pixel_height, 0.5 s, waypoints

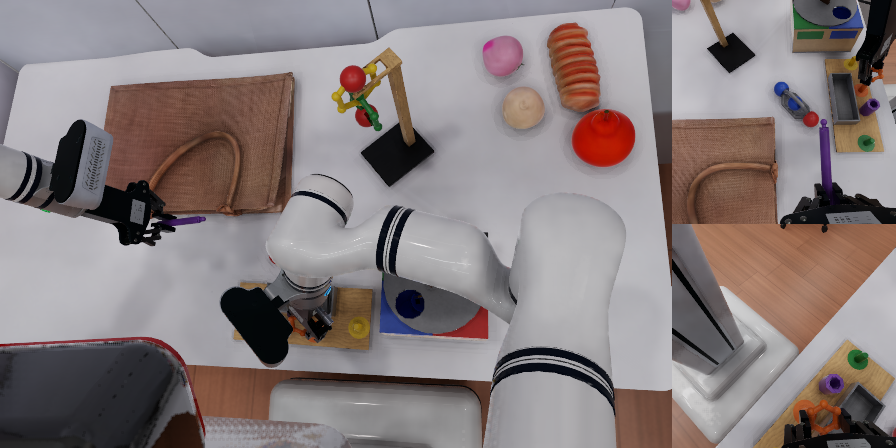R -220 751 64, -30 93 -21, -66 -5 75, 35. L -408 673 203, 34 94 -2, -5 0 -100, 9. Camera 831, -21 94 26, 98 22 0

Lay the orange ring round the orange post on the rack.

R307331051507487486465 L166223158500500500491
